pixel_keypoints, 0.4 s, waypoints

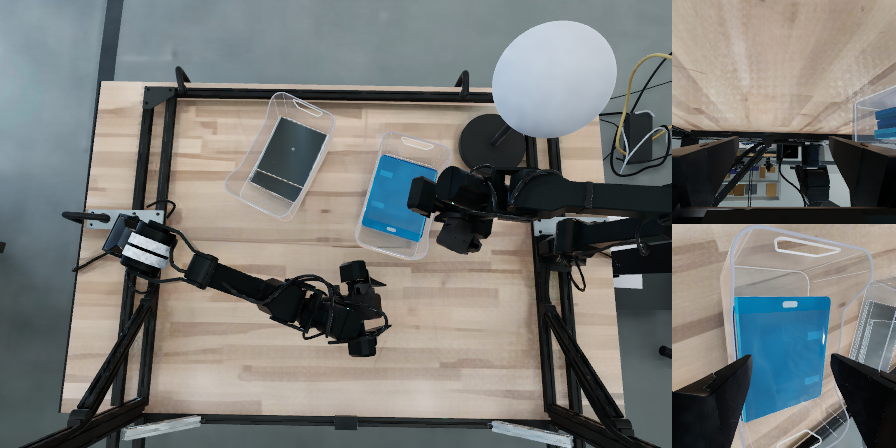R 184 -22 886, -46 10 88, -85 -33 -40, 54. L 100 172 929, 81 3 59, -11 -97 20, 79. Camera 1012, 0 -20 -98

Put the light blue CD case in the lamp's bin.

R665475476634499483600476474 L501628500544584501550659500
